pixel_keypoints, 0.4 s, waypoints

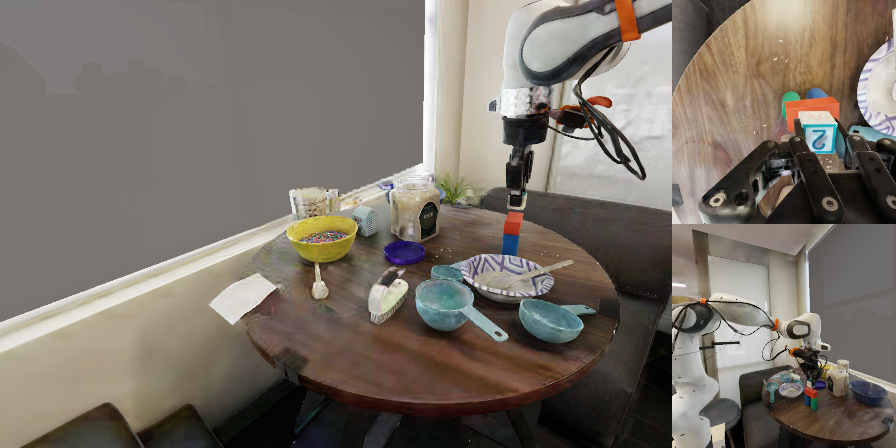R 378 -53 687, 11 93 35, -61 34 -71, 30. Camera 374, -9 -92 -38

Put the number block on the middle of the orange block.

R685386502679470490677474520
